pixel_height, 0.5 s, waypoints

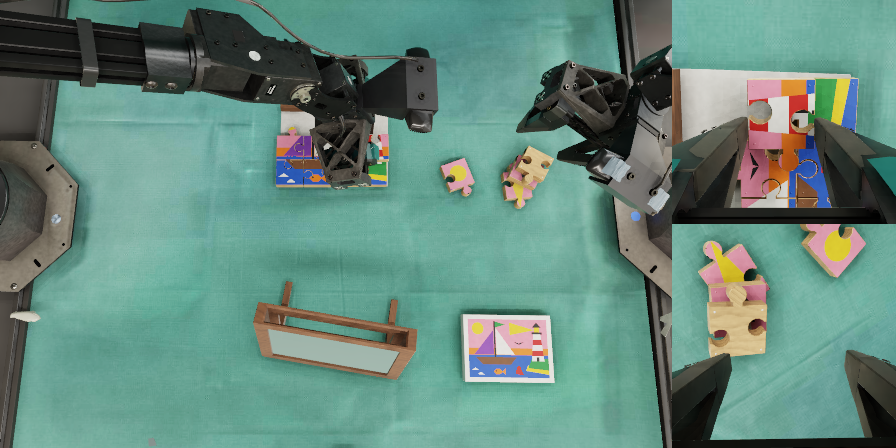R 254 572 213, -39 92 -1, -84 -35 41, 62. L 40 619 228, 39 92 -1, 1 -1 -100, 35. Camera 664, 0 98 19, 100 0 0

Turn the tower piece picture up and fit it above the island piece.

R561136077461503476501 L368144042500500500489
